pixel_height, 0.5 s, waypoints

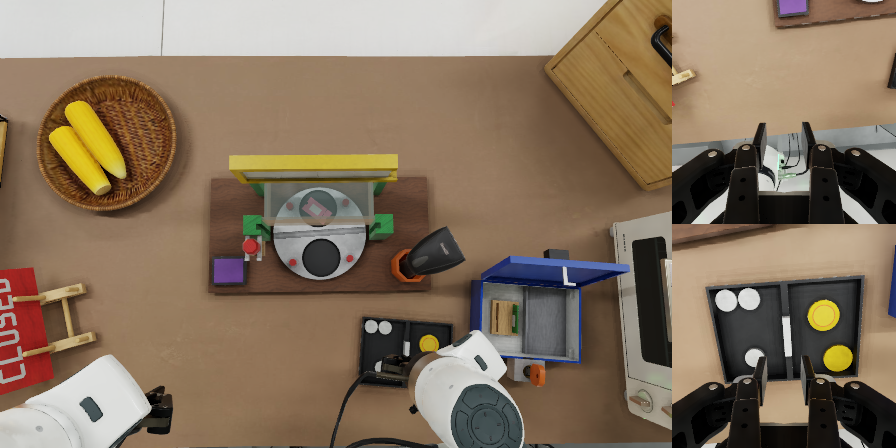R 127 779 -143, -4 100 -2, 99 4 -15, 31. L -251 568 -144, 0 100 -1, 100 0 -9, 35. Camera 870, -1 99 13, 100 1 0

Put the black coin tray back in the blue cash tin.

R414361082503493499501 L143395303500500500501
